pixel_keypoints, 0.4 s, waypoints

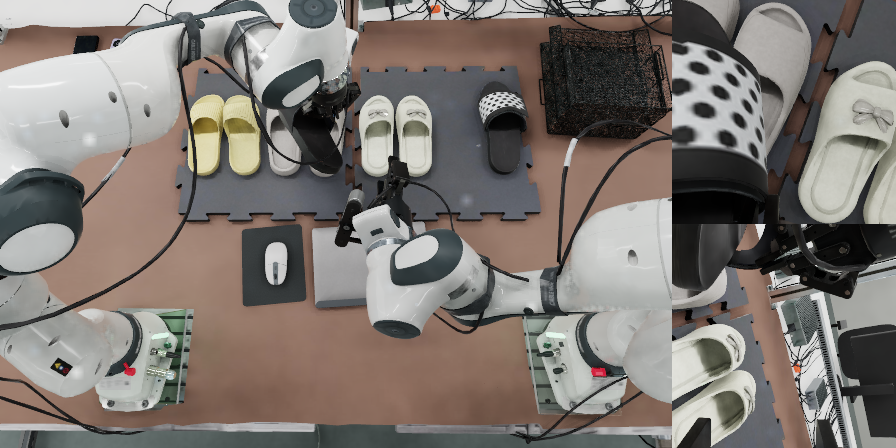R 106 -105 815, 5 -74 67, 24 -64 -73, 65. L -5 -250 914, 9 16 98, 93 -35 -3, 8. Camera 1036, -2 -32 -95

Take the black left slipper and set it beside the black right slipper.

R554486501545446503560396498 L520281497532313495524318498
